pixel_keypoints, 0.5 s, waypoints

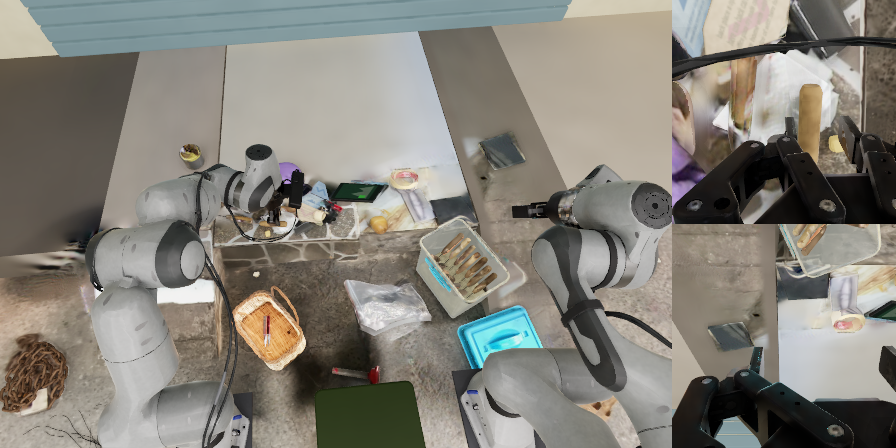R 463 -33 936, -3 -2 100, -100 8 -3, 88. L -198 -19 1349, 2 50 86, -3 86 -50, 38. Camera 1378, -2 -50 -87

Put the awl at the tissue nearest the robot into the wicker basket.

L438470523443503529444495514
